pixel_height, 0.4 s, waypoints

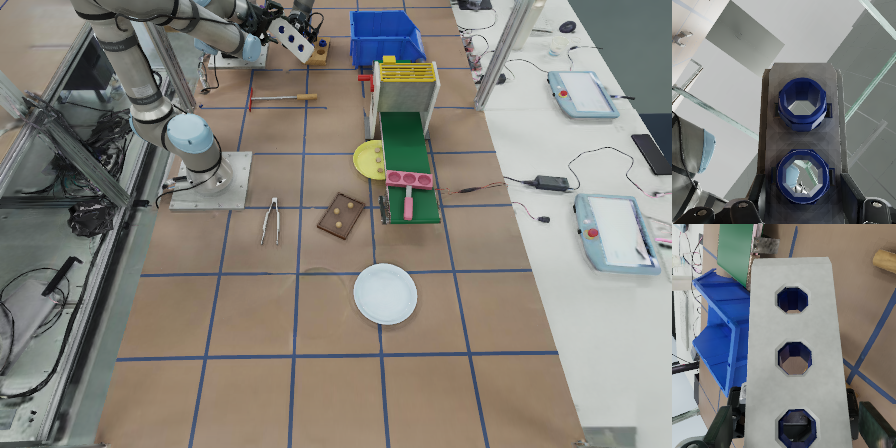R -197 753 1245, 67 62 40, -58 78 -23, 85. L -170 775 1242, -2 -29 -96, 60 -77 22, 55. Camera 998, 0 87 50, 100 1 0

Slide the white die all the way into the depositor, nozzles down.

R284031241500500500501 L291037223500500500460
